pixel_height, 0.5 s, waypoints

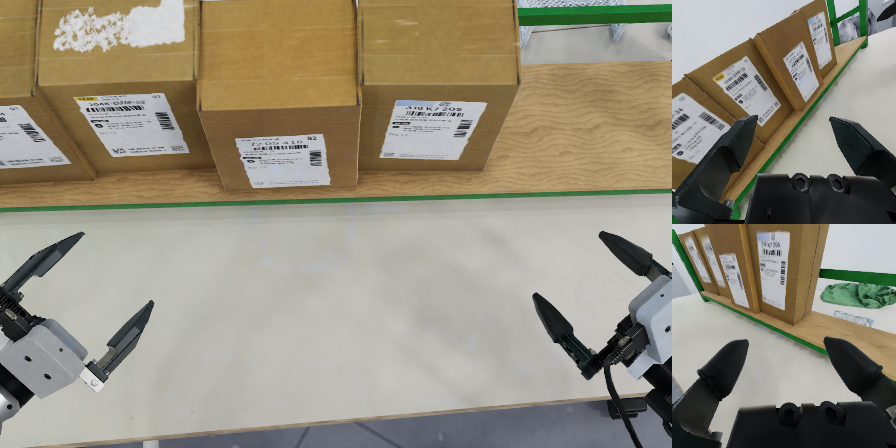R 212 787 205, -63 15 76, 77 0 64, 81. L -195 760 192, 63 12 77, 64 49 -59, 81. Camera 912, 0 95 30, 100 0 0

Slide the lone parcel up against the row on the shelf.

R578272125500501500501 L106276153501499500501
